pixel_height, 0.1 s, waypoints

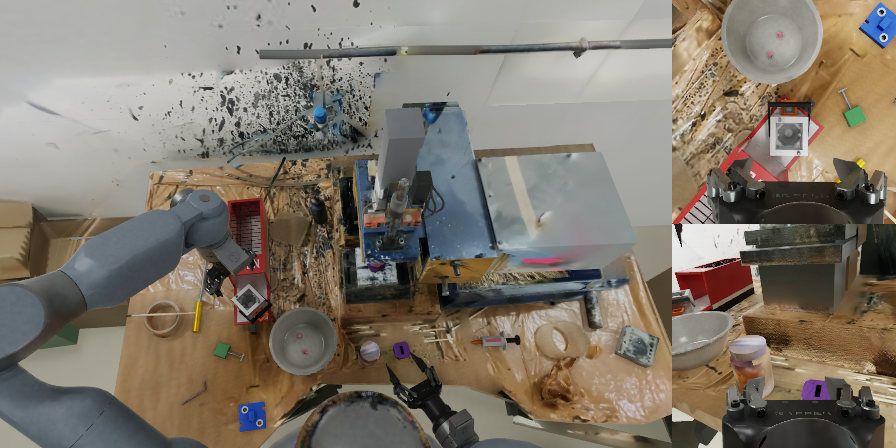R 163 1134 224, -45 39 80, 89 9 46, 66. L -228 1002 378, 2 100 -3, -70 -1 -72, 88. Camera 1187, 0 88 47, 100 -1 0

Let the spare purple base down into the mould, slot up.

R402361049501505498498 L237283185500501500501
